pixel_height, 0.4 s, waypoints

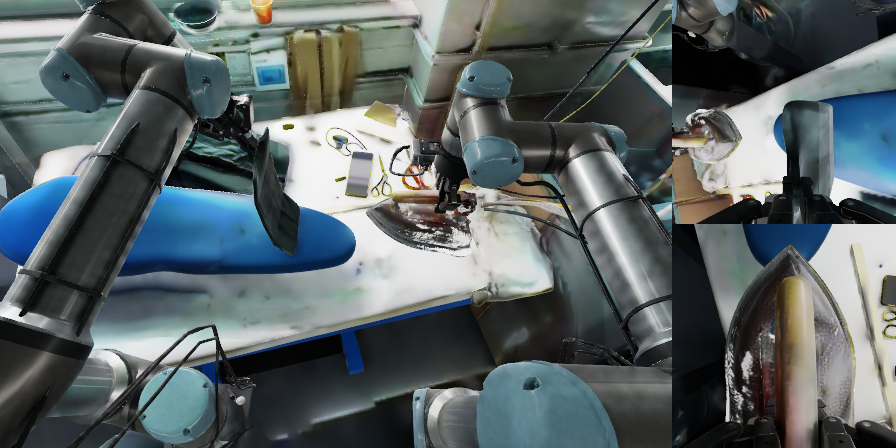R 231 704 531, 0 100 0, 2 0 100, 30. L -155 551 550, 48 87 -4, -87 49 6, 9. Camera 972, 1 83 56, 100 -1 0

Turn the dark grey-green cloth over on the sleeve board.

R440202268500500500470 L232146410500500499491
